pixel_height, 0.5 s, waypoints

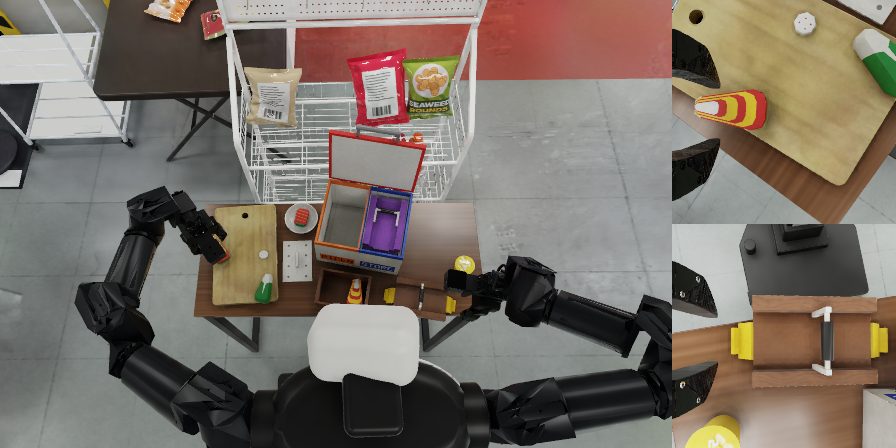R 335 1282 282, -17 99 3, 16 0 99, 47. L -369 1264 451, 0 100 0, -83 0 -56, 55. Camera 1347, -1 93 38, 100 1 0

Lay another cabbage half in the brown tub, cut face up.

R463305065500500500501 L214244077500505500497
